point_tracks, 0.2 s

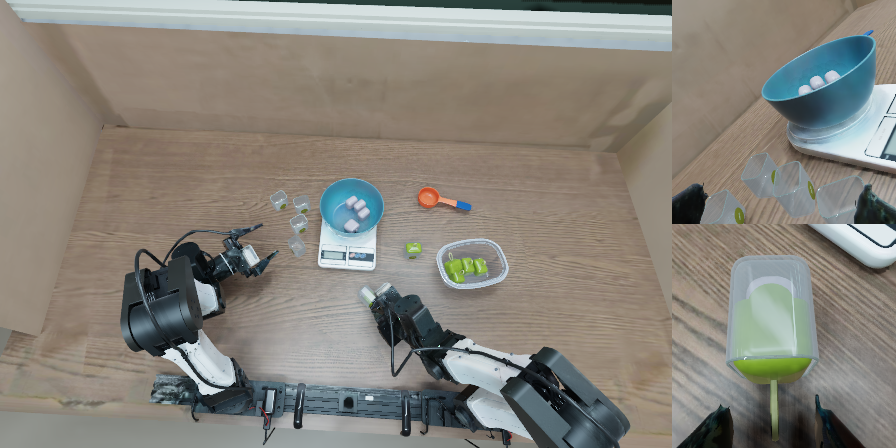R 111 213 903, -45 -14 88, 76 -58 30, 35. L -168 38 880, 79 -50 35, 51 86 8, 68. Camera 928, 0 -46 -89
0: (411.4, 329.1, 0.798)
1: (372.7, 317.3, 0.895)
2: (388.6, 302.8, 0.912)
10: (221.5, 267.1, 0.838)
11: (275.8, 255.4, 0.883)
12: (256.6, 224.3, 0.876)

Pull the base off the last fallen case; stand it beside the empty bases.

0: (411.3, 329.2, 0.800)
1: (374.0, 317.1, 0.899)
2: (387.1, 304.7, 0.912)
10: (221.5, 267.1, 0.838)
11: (275.8, 255.5, 0.883)
12: (256.6, 224.3, 0.876)
